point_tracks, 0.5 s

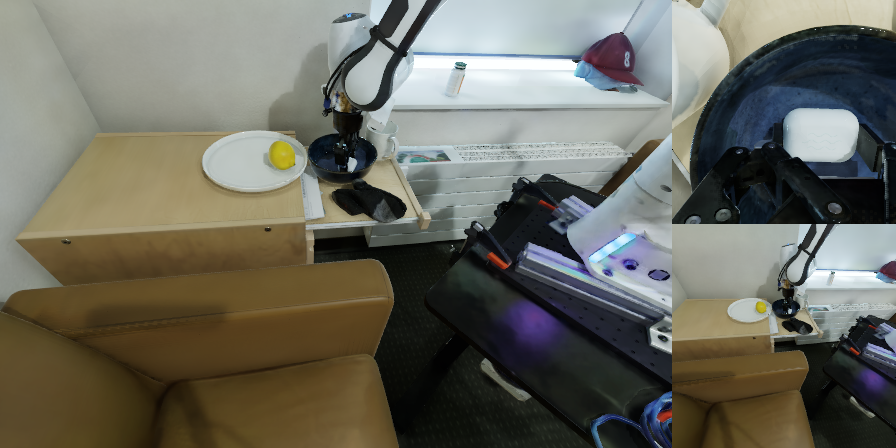R 33 -166 828, 3 68 73, -34 69 -64, 59. Camera 509, 6 -68 -73
0: (347.9, 124.3, 0.741)
1: (352.1, 156.5, 0.854)
2: (343.0, 172.6, 0.803)

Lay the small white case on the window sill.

0: (350.9, 83.2, 0.671)
1: (352.8, 127.9, 0.771)
2: (347.9, 135.6, 0.746)
